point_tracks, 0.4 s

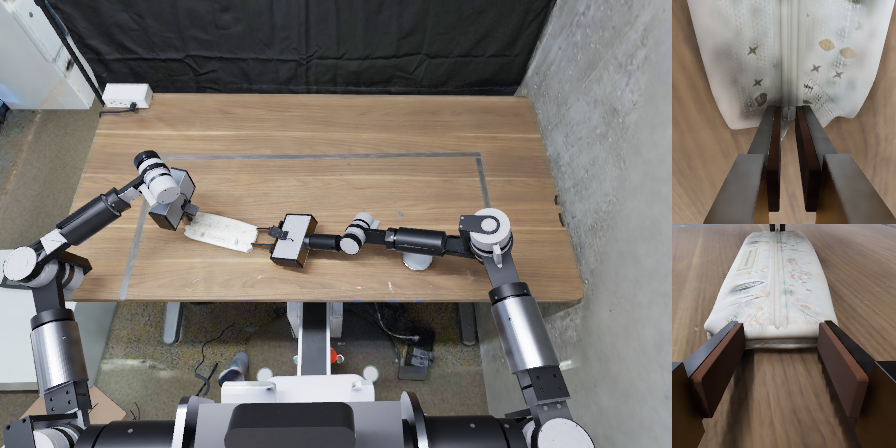R -222 39 1180, -89 -4 46, 26 -86 43, 41. L -427 -10 1191, -1 44 90, -24 87 -43, 7. Camera 1098, 2 -44 -90
0: (293.7, 240.0, 1.124)
1: (254.7, 246.9, 1.166)
2: (262.0, 228.3, 1.193)
10: (173.7, 199.8, 1.084)
11: (186.0, 224.5, 1.186)
12: (189.7, 216.3, 1.197)

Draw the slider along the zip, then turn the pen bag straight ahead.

0: (293.7, 240.0, 1.125)
1: (254.8, 246.7, 1.167)
2: (261.9, 228.6, 1.192)
10: (173.6, 200.1, 1.083)
11: (186.4, 223.7, 1.187)
12: (189.1, 217.7, 1.195)
